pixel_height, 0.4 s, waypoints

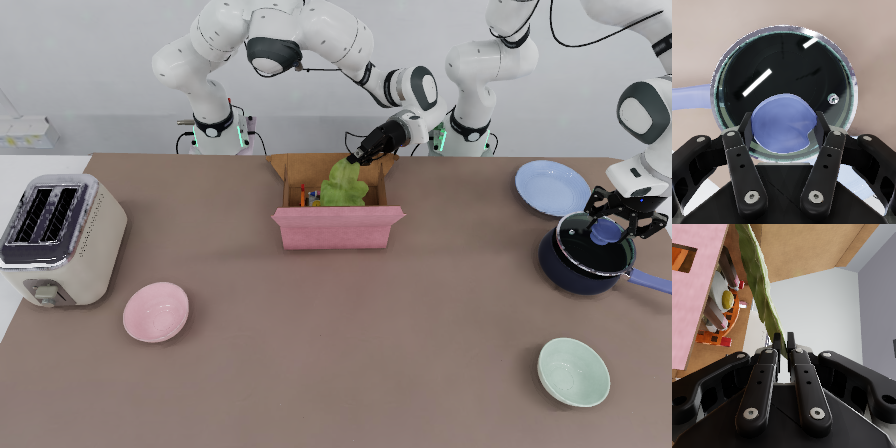R 50 753 731, -73 -8 -68, 20 -97 -11, 9. L 596 748 521, 0 100 0, -82 0 57, 62. Camera 900, 1 81 58, 100 -2 0

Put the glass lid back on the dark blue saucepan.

R352159149500500500501 L604231150500500500460
